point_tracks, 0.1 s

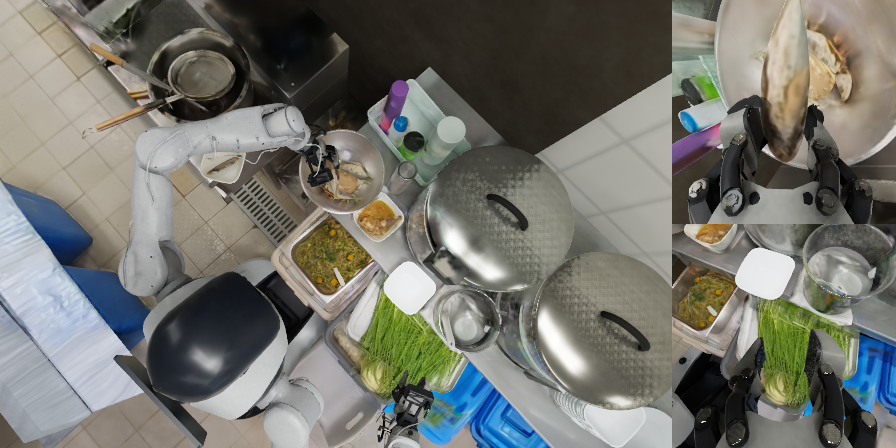R 223 434 1072, 29 -69 67, 93 36 -3, 44. L -18 -193 1209, 51 31 81, -86 27 44, 41. Camera 1348, 1 -14 -99
0: (407.2, 420.2, 0.992)
1: (403.6, 372.3, 1.073)
2: (424.8, 380.9, 1.071)
10: (309.5, 146.2, 1.112)
11: (322.5, 167.0, 1.222)
12: (338.6, 160.7, 1.196)

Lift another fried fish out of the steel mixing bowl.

0: (407.1, 420.2, 0.992)
1: (403.7, 372.4, 1.073)
2: (424.7, 380.9, 1.071)
10: (308.2, 144.6, 1.108)
11: (323.2, 165.2, 1.217)
12: (338.1, 160.0, 1.189)
